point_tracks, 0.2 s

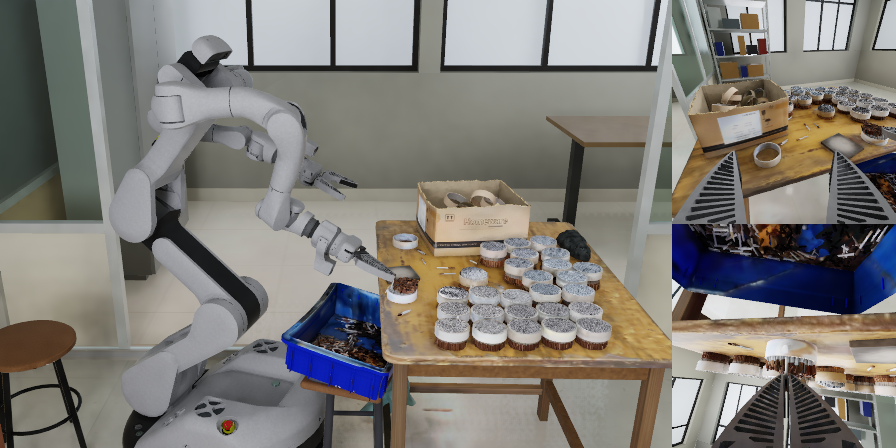R 148 143 1889, 85 51 -15, 29 -23 93, 3. L 40 -106 2213, 88 46 -15, -33 34 -88, 119. Camera 843, 0 -94 -34
0: (352.6, 253.6, 1.907)
1: (388.9, 277.4, 1.878)
2: (390.8, 274.8, 1.900)
10: (315.8, 174.5, 2.231)
11: (341.5, 197.7, 2.151)
12: (354.9, 184.9, 2.274)

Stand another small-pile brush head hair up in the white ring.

0: (351.3, 257.9, 1.909)
1: (387.5, 281.7, 1.881)
2: (389.3, 279.3, 1.901)
